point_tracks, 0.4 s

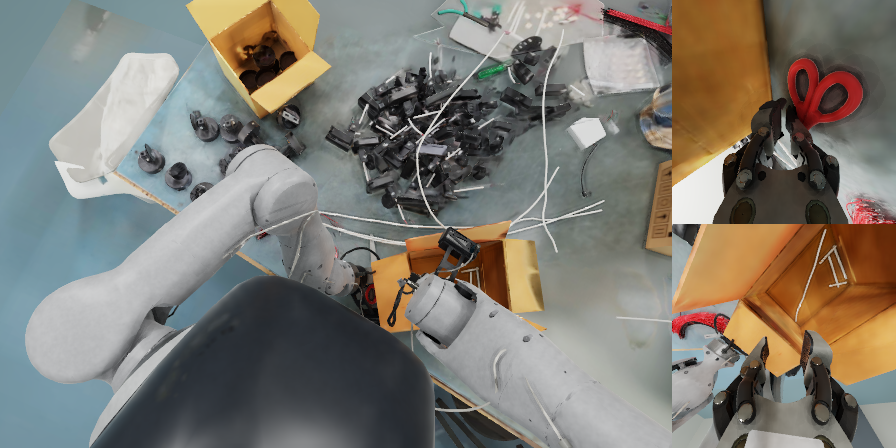R 191 129 789, 13 -1 99, 83 55 -10, 44. L 129 135 998, 68 7 73, -72 25 65, 0. Camera 1017, 0 -19 -98
0: (435.8, 298.6, 0.670)
1: (415.2, 277.8, 0.793)
2: (441.8, 295.4, 0.786)
10: (356.0, 277.3, 0.910)
11: (382.4, 276.3, 1.004)
12: (388.6, 275.1, 0.991)

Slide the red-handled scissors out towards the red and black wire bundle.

0: (435.9, 298.4, 0.670)
1: (415.3, 277.7, 0.793)
2: (441.9, 295.3, 0.786)
10: (346.3, 280.3, 0.906)
11: (372.2, 279.6, 1.003)
12: (378.4, 278.3, 0.990)
